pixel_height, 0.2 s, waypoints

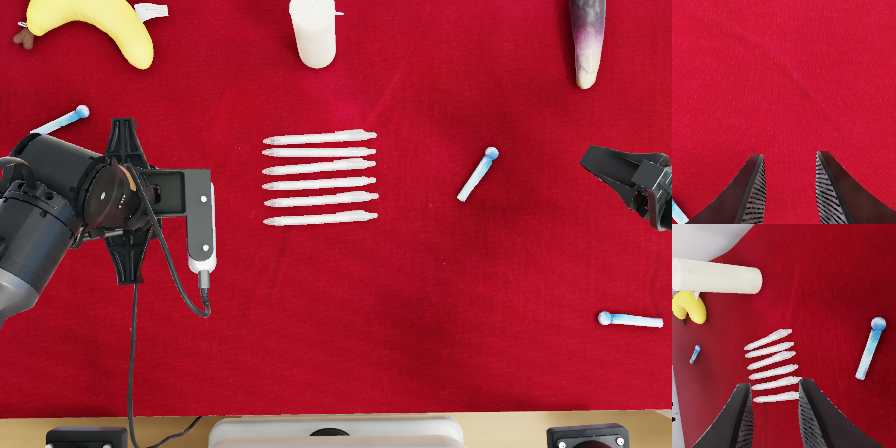R 257 631 91, -64 58 50, 60 79 -13, 21. L -209 707 52, -1 100 -2, 5 -2 -100, 23. Camera 853, -1 100 5, 100 1 0

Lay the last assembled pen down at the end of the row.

R601162222500500500501 L150209147500500500501
